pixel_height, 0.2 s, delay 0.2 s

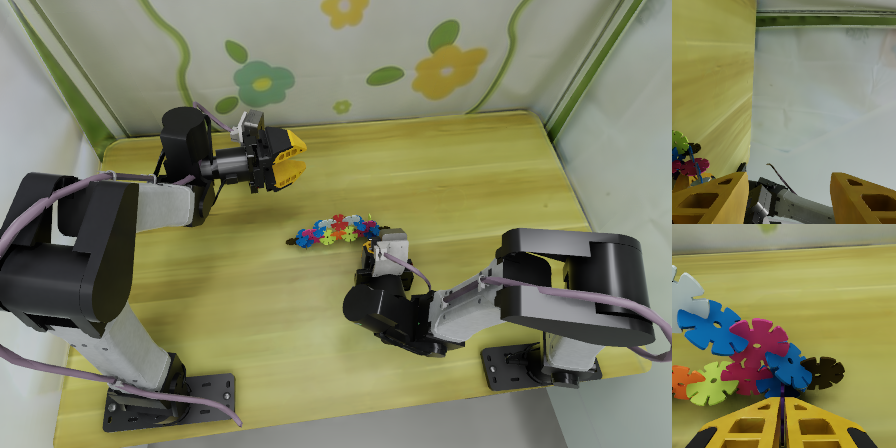R 106 692 301, -11 30 95, 99 3 11, 1. L -37 560 403, 96 9 26, 6 -99 13, 40. Camera 726, 4 90 44, 100 -5 0

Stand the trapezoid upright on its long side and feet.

R376247027501501496499 L299157166
